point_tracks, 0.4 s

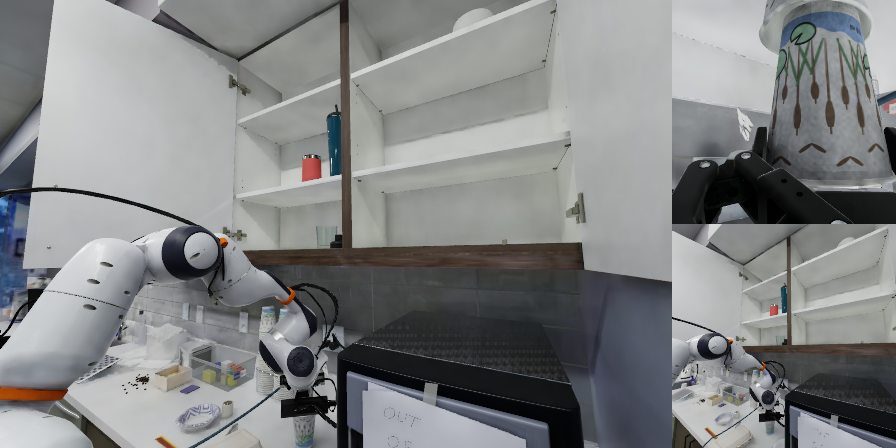R -115 557 945, -8 64 76, -99 0 -11, 83. Camera 634, -1 -99 12
0: (302.3, 377.4, 0.854)
1: (317.6, 383.8, 0.951)
2: (287.7, 385.7, 0.940)

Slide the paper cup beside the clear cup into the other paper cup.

0: (304.0, 390.6, 0.855)
1: (318.8, 395.0, 0.954)
2: (289.1, 397.3, 0.941)
